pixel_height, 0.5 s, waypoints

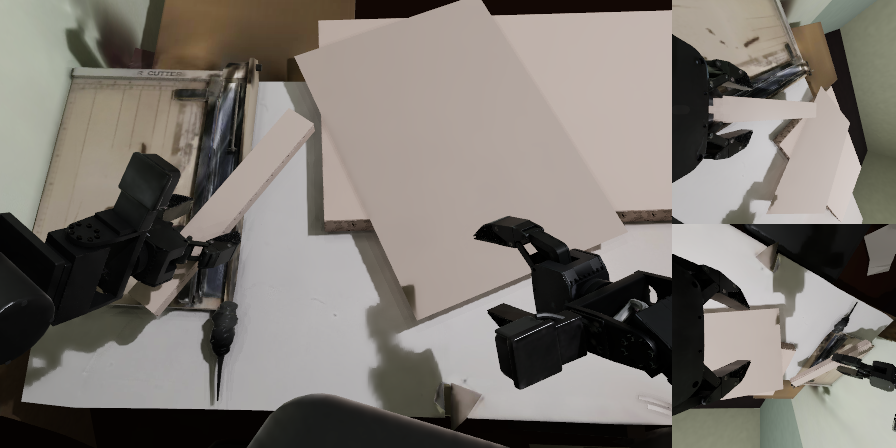R 181 669 192, -42 80 42, -23 -55 80, 65. L -170 730 279, 38 77 52, 81 0 -59, 45. Camera 838, 0 94 35, 100 0 0

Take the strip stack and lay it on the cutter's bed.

R496304114553504503501 L115191074500444500485
